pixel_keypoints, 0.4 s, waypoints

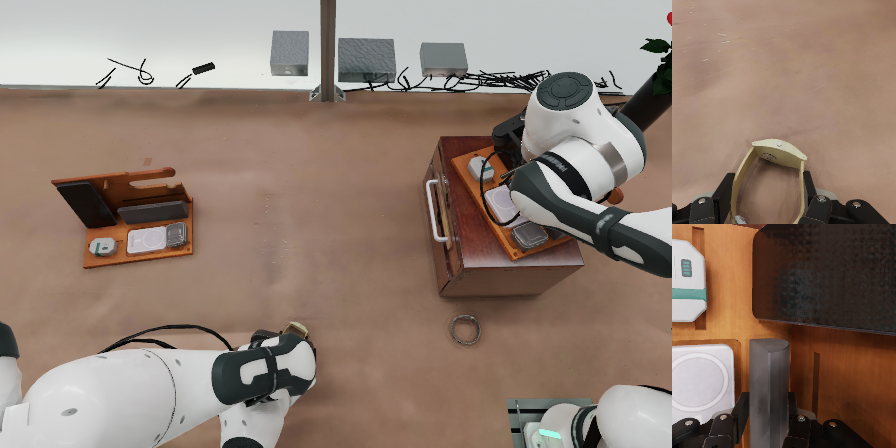R 429 -79 889, 33 29 90, 87 -46 -17, 36. L -101 271 981, 13 -26 96, 98 19 -8, 58. Camera 1021, 2 -45 -89

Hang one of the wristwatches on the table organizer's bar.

R701422431672468448720441432 L438697452458658463442652457
